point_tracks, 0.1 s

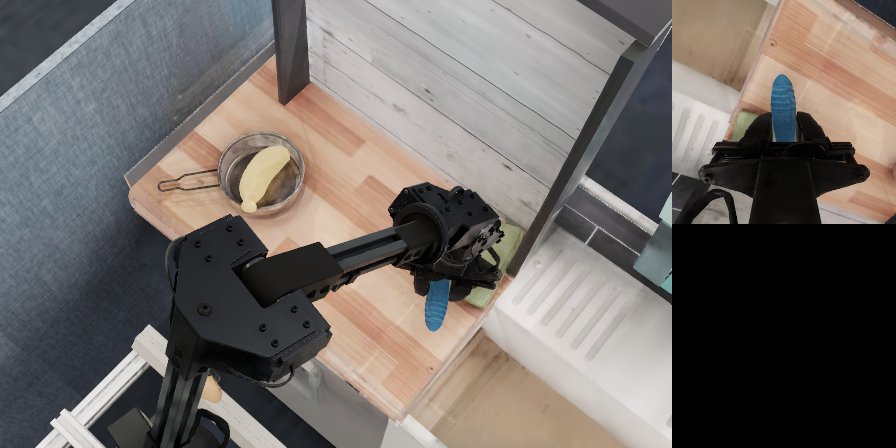R 106 62 873, -6 44 90, -97 -22 5, 21. Camera 885, 0 -40 -92
0: (462.3, 234.6, 0.765)
1: (460.2, 289.7, 0.872)
2: (420.2, 280.6, 0.874)

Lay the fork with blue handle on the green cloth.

0: (470.1, 218.7, 0.779)
1: (459.5, 268.5, 0.888)
2: (440.3, 267.2, 0.888)
